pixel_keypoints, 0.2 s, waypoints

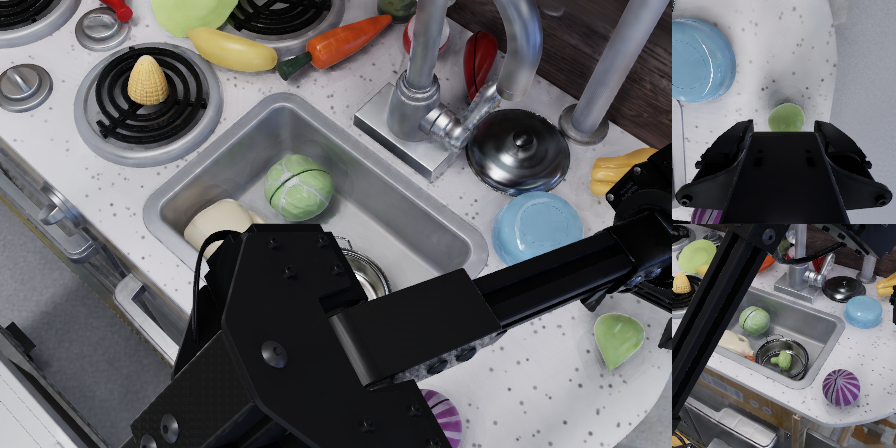R 219 63 518, 1 46 89, 86 46 -24, 49. Camera 550, 0 -45 -89

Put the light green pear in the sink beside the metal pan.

R866529503750599503845673501
